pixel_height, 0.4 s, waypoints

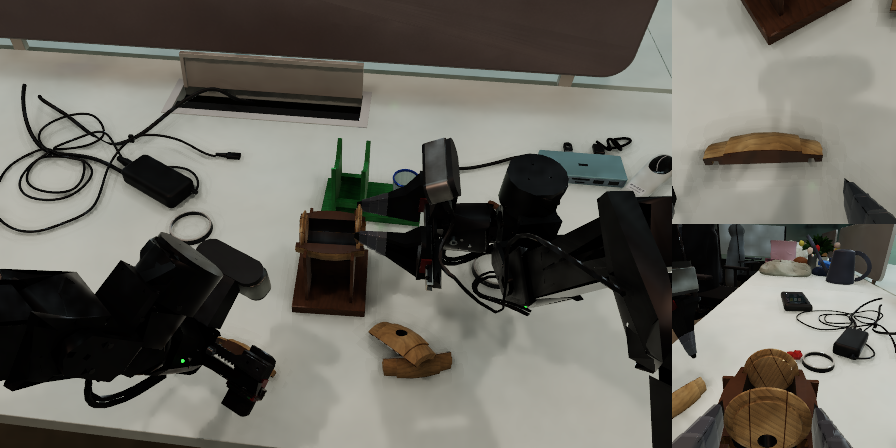R 35 493 468, -100 -1 8, 8 -1 100, 46. L -118 559 336, 30 84 44, 83 0 -56, 87. Camera 611, 0 73 69, 100 0 0

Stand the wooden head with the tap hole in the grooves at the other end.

R366229106499500500493 L226353052500500500501
